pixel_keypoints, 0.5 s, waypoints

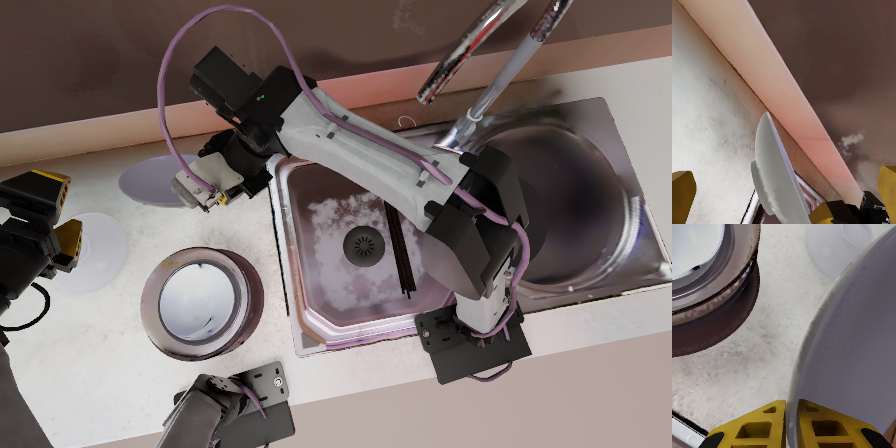R -190 -50 554, -62 47 63, -67 -73 -11, 4. L -373 -25 479, 13 -73 67, 38 -59 -71, 94. Camera 699, 0 -23 -97

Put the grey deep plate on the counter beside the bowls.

R421398577401441604391432597 L155561562237462667221551565
